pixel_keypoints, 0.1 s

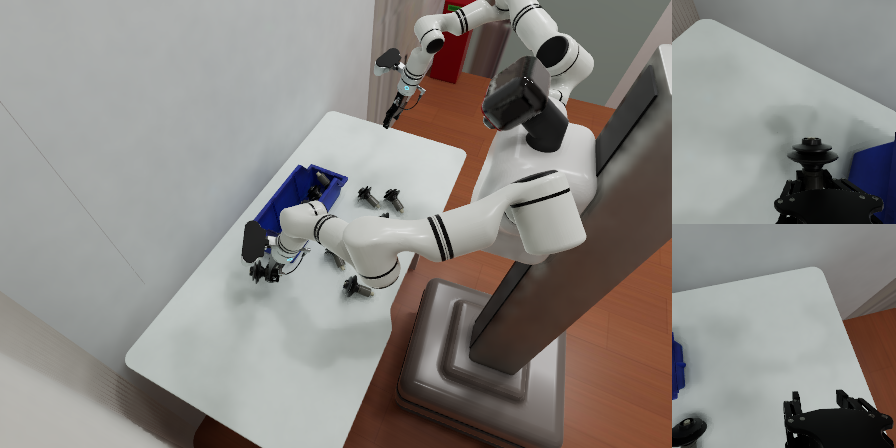R 187 -348 1299, -17 44 88, 63 -63 44, 52. L -176 129 1034, -37 43 82, -1 -89 46, 26. Camera 971, 0 -62 -79

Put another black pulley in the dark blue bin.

R567306500550353502560338498 L440518450431540453431551465
